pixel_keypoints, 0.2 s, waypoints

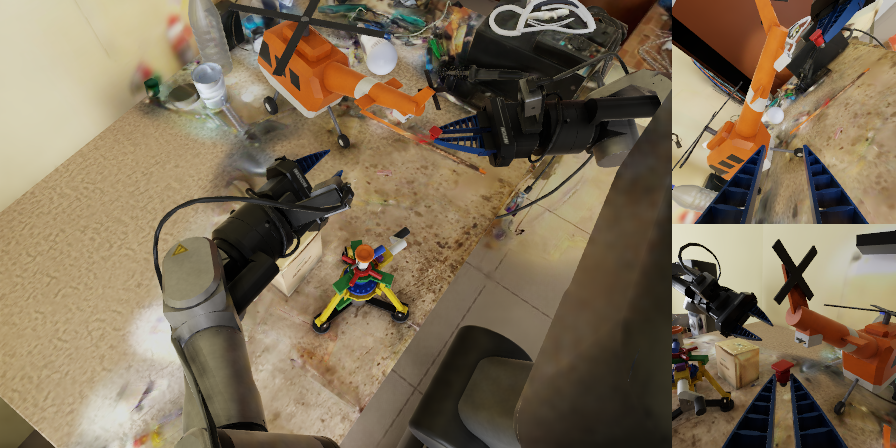R 175 -146 687, -100 6 0, -5 -92 39, 13. L -10 -95 670, 56 -63 54, 51 78 37, 36. Camera 733, 0 -48 -88

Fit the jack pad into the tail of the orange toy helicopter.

R658370487586369493585356489 L447480500504436501484389498
